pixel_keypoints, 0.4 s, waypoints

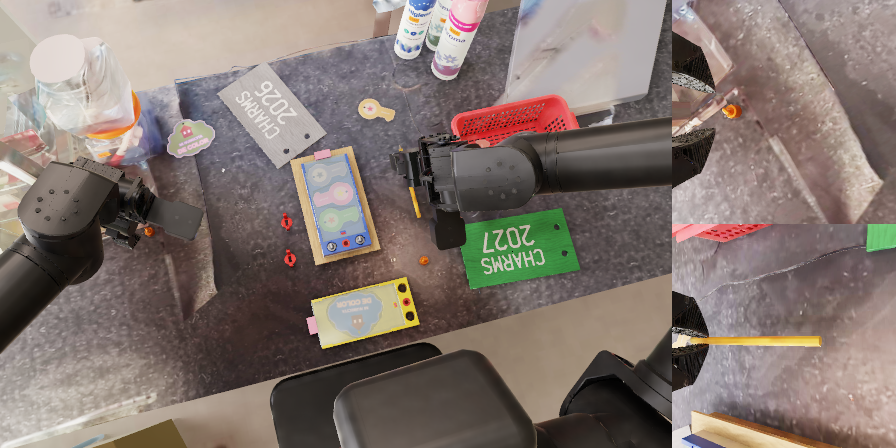R 127 -124 934, -13 -21 97, -97 22 -8, 6. L -352 1 903, -18 20 96, -30 92 -25, 35. Camera 931, 0 -26 -97

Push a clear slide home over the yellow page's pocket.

R583422547571411541561414542 L292478501300520502311482500
